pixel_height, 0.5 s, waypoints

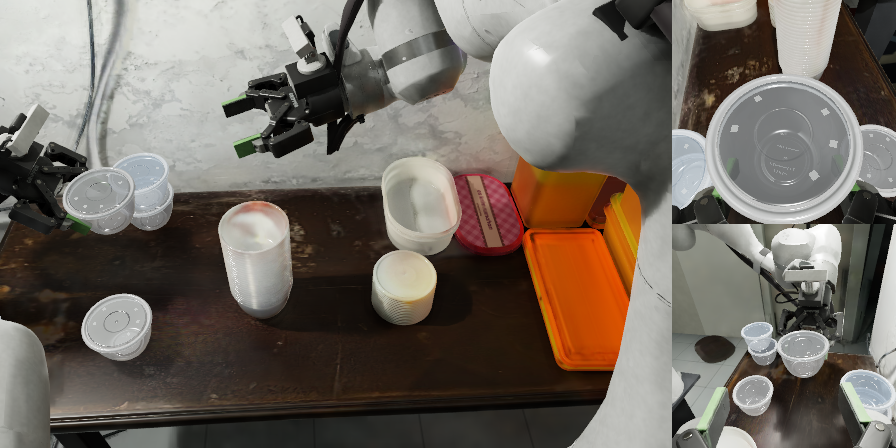R -148 514 639, -93 19 -30, -30 3 95, 91. L -365 648 615, 79 61 -3, -6 3 -100, 79. Camera 829, 0 74 67, 100 -1 0

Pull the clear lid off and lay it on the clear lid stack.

R225131311493498533500 L152177249496470501466
